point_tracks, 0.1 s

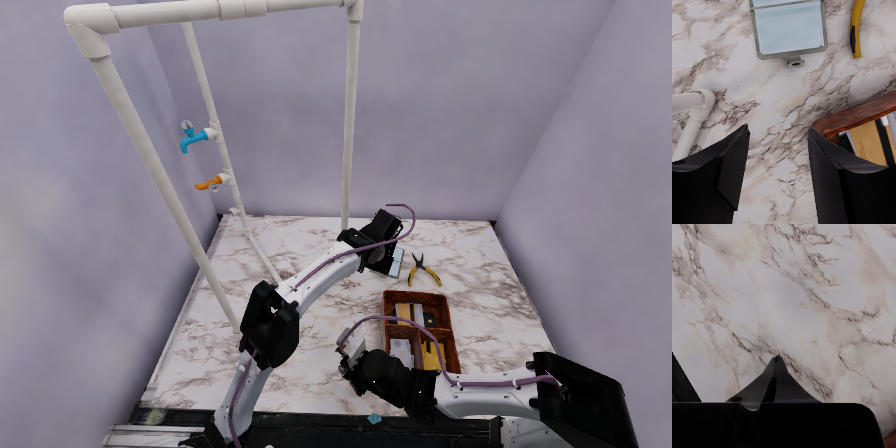R 15 365 721, -70 -2 71, 59 -57 57, 0. L 116 113 841, 29 10 95, 90 32 -31, 44. Camera 834, 1 -71 -71
0: (380.4, 388.1, 0.636)
1: (339.7, 371.0, 0.716)
2: (344.2, 364.2, 0.727)
10: (367.6, 263.6, 0.727)
11: (385.4, 266.1, 0.831)
12: (365.2, 258.4, 0.850)

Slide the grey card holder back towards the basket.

0: (380.4, 388.0, 0.636)
1: (339.7, 371.0, 0.716)
2: (344.3, 364.3, 0.727)
10: (359.8, 267.4, 0.719)
11: (378.2, 272.9, 0.822)
12: (358.4, 264.1, 0.842)
